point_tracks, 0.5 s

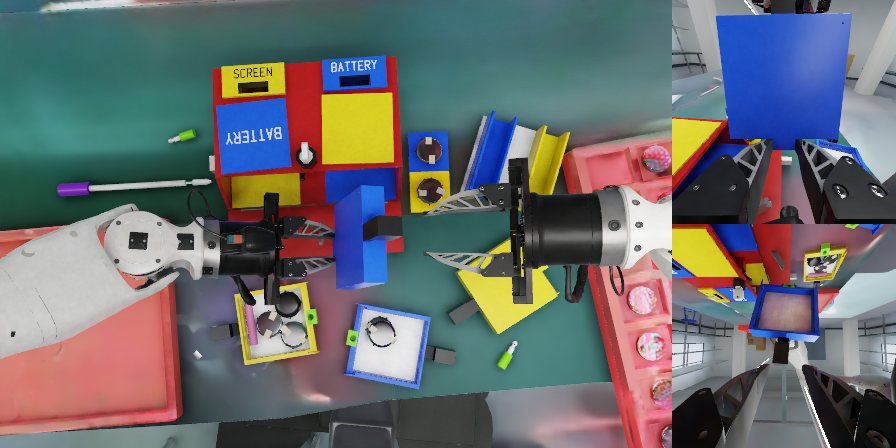R 104 7 550, -95 2 31, -1 100 -9, 41. L -2 33 714, 96 4 28, 2 98 -19, 24. Camera 868, -5 -9 -99
0: (556.3, 228.5, 0.513)
1: (433.7, 202.2, 0.552)
2: (434.4, 259.6, 0.547)
10: (247.3, 246.2, 0.680)
11: (335.2, 264.2, 0.710)
12: (334.6, 232.6, 0.718)

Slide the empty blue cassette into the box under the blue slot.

0: (556.5, 228.6, 0.513)
1: (433.8, 202.1, 0.553)
2: (434.5, 259.9, 0.547)
10: (258.9, 240.3, 0.688)
11: (346.4, 252.5, 0.714)
12: (346.5, 232.1, 0.717)
